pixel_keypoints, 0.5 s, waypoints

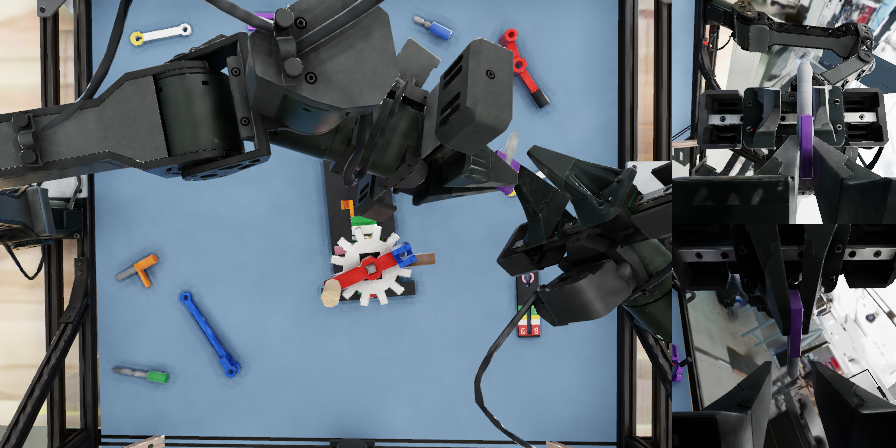R 166 -50 366, -73 -68 -4, 32 -29 -90, 23. L 133 -37 349, 94 26 24, 31 -29 -90, 6. Camera 697, -3 2 -100

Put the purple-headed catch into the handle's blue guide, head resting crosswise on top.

R816590503699460508742431497 L528366500671426507654440493
